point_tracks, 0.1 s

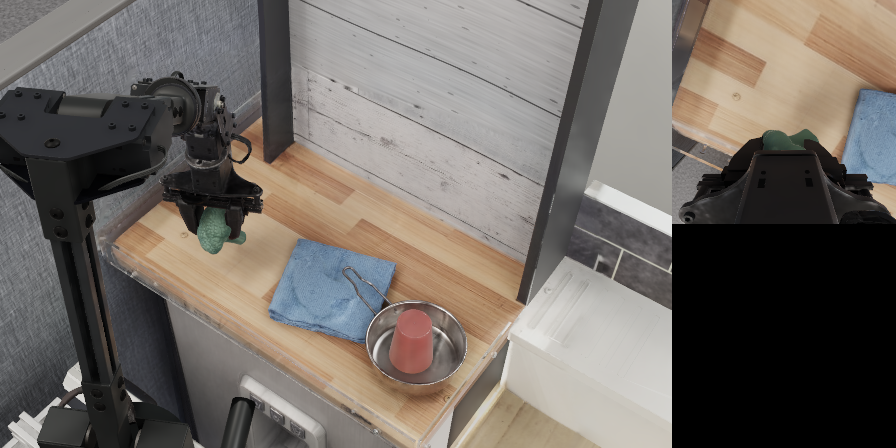R -121 -2 942, 0 65 76, 99 12 -10, 31. Camera 771, 0 -66 -75
0: (202.6, 136.3, 0.850)
1: (191.0, 218.9, 0.944)
2: (240.6, 224.9, 0.939)

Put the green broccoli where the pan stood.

0: (243.2, 131.5, 0.857)
1: (243.0, 215.6, 0.950)
2: (261.5, 219.9, 0.946)
